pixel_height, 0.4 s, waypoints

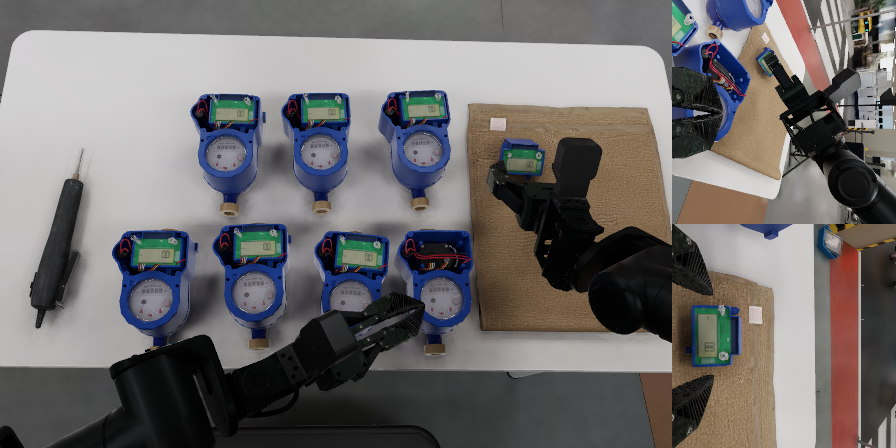R 343 886 404, 6 62 78, 100 -3 -6, 79. L 133 780 143, 82 37 44, 47 0 -88, 0. Camera 943, 3 95 32, 100 -3 0

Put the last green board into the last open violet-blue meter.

R521163028508500499498 L416309164
